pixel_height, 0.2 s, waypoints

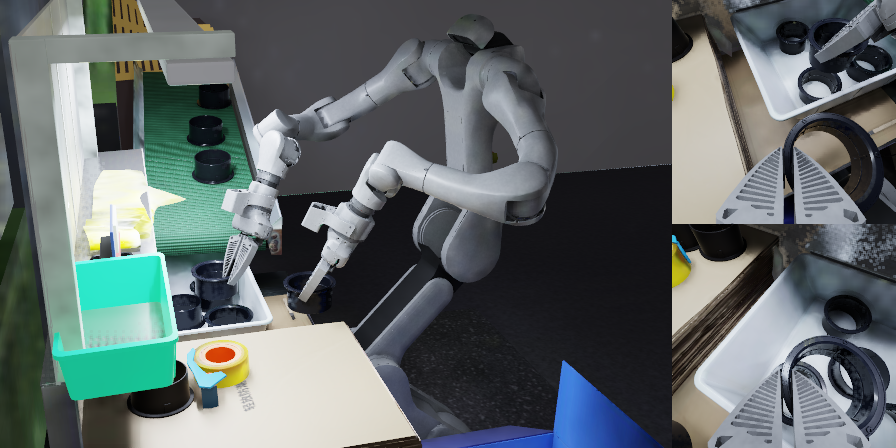R -253 771 1732, -35 86 -36, -72 0 70, 11. L -69 764 1630, -50 86 8, 15 0 99, 11. Camera 945, 0 34 94, 100 0 0

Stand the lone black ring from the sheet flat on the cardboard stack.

R231276182500499500489 L306291192500500500489
